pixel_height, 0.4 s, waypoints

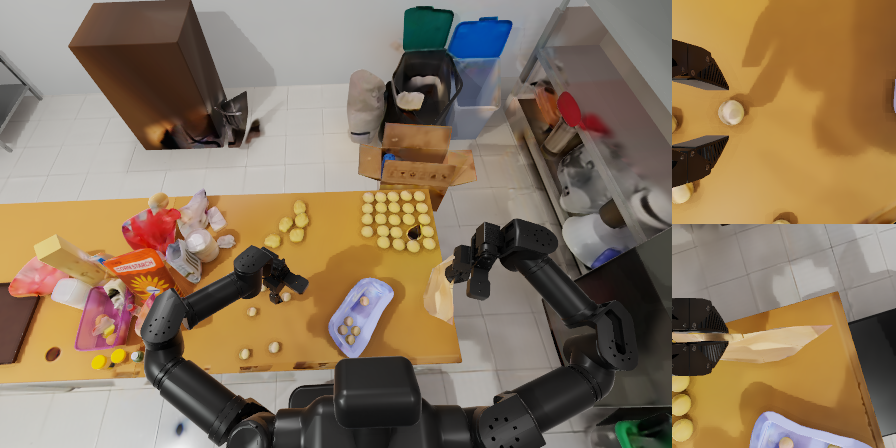R 353 989 353, 0 100 0, -97 0 24, 9. L -209 1167 364, 0 100 -1, -53 -1 -85, 52. Camera 1228, -1 87 49, 100 2 0

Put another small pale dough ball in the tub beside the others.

R454278240500500500491 L285296023500500500501
